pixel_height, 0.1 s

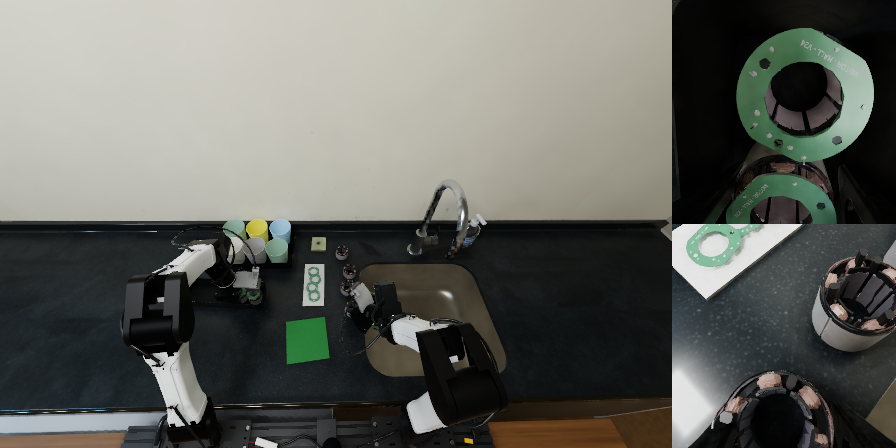R 75 827 363, -51 72 47, 68 1 73, 46. L -300 821 406, 17 98 -2, -4 -2 -100, 54. Camera 849, 2 75 66, 100 -2 0

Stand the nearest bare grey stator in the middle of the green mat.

R353305037505500501479 L238291048506500501499
